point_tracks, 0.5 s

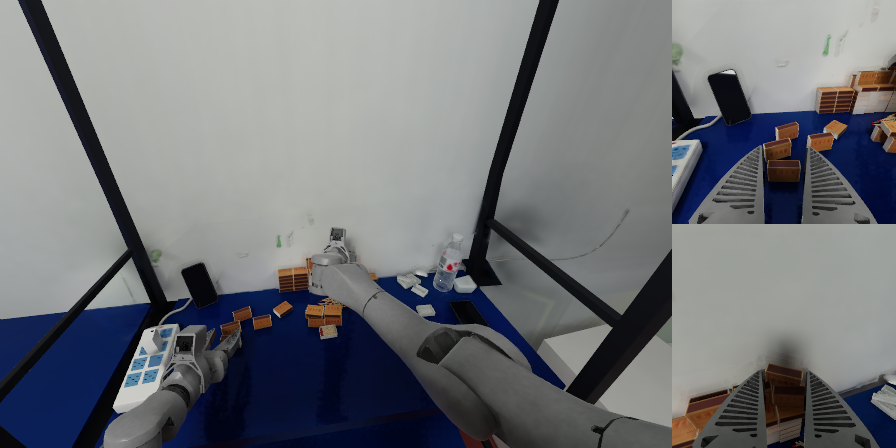R 24 101 925, 14 -1 99, 99 8 -14, 56. L -293 291 717, -3 -7 100, 100 -1 3, 55. Base. Camera 685, 1 -87 -49
0: (338.6, 258.5, 0.806)
1: (332.2, 252.5, 0.930)
2: (354.2, 254.6, 0.920)
10: (204.9, 359.7, 0.597)
11: (239.6, 333.7, 0.718)
12: (210.8, 334.4, 0.716)
base: (0.000, 0.000, 0.000)

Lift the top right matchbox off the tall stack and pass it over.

0: (338.8, 258.3, 0.811)
1: (332.4, 252.4, 0.935)
2: (354.4, 254.5, 0.925)
10: (204.9, 359.6, 0.597)
11: (240.0, 333.6, 0.718)
12: (210.4, 334.4, 0.716)
